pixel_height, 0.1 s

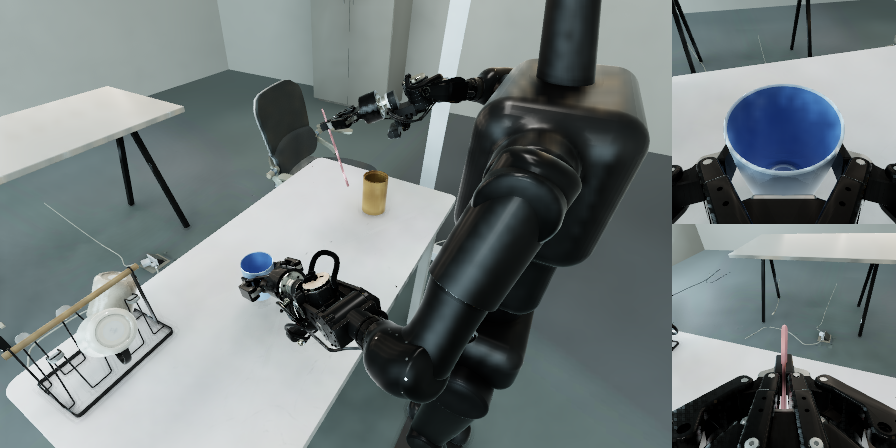R -29 403 962, -89 43 15, 21 8 98, 6. L -189 634 625, -61 43 66, 73 0 68, 75. Camera 736, 0 61 79, 100 0 0

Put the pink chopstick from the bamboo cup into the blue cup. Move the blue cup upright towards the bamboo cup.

R318131333501494503494 L266262103501509500459
